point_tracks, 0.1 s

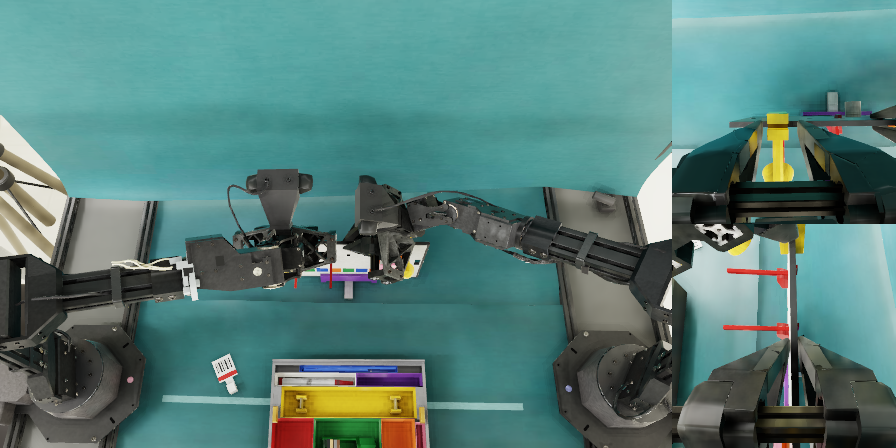R 23 33 911, -71 26 66, 2 -92 39, 5. L -73 25 886, 4 -14 99, 100 0 -5, 25. Camera 1031, -2 -42 -91
0: (407.1, 225.4, 0.832)
1: (349.8, 250.6, 0.906)
2: (350.0, 236.6, 0.915)
10: (280.4, 253.3, 0.768)
11: (305.0, 239.2, 0.885)
12: (277.2, 239.3, 0.888)

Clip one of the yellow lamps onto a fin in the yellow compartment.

0: (407.1, 226.6, 0.835)
1: (351.0, 251.0, 0.911)
2: (351.1, 239.8, 0.919)
10: (279.7, 254.4, 0.772)
11: (302.6, 240.4, 0.890)
12: (276.8, 240.3, 0.891)
